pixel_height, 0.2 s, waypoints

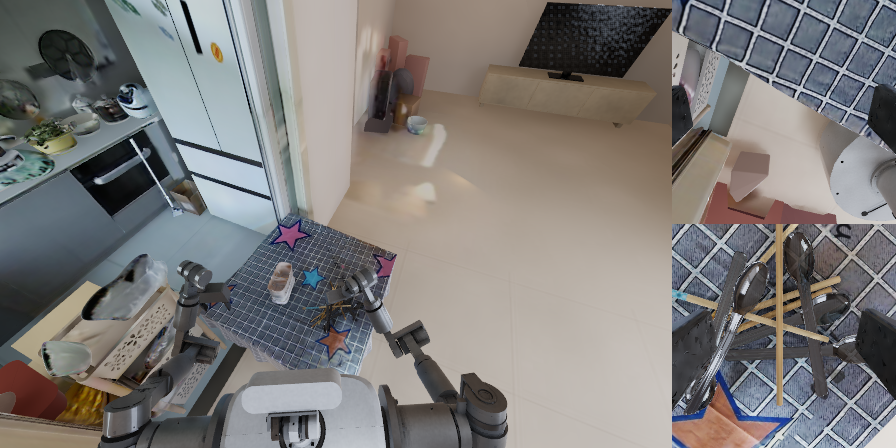R 20 1132 566, -11 94 33, 94 -1 33, 76. L -524 1096 501, 0 100 0, 100 0 4, 94. Camera 1257, 0 74 67, 100 1 0

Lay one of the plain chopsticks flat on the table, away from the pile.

R340299092499500500447
